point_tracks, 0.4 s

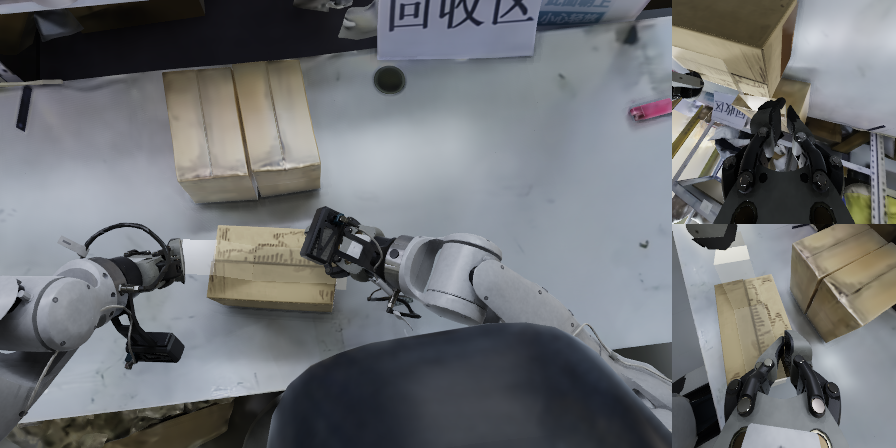R -37 23 826, -81 -19 55, 35 -91 21, 0. L -232 48 796, 31 -17 94, -95 5 32, 2. Camera 969, 0 -23 -97
0: (379.5, 256.8, 0.760)
1: (308.5, 245.3, 0.824)
2: (313.3, 233.0, 0.828)
10: (118.8, 279.7, 0.684)
11: (168.5, 257.7, 0.800)
12: (181.5, 257.2, 0.792)

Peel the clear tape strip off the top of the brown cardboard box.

0: (379.8, 257.2, 0.762)
1: (309.2, 246.0, 0.827)
2: (314.1, 233.7, 0.831)
10: (126.1, 277.4, 0.660)
11: (172.1, 254.0, 0.777)
12: (184.8, 253.7, 0.772)
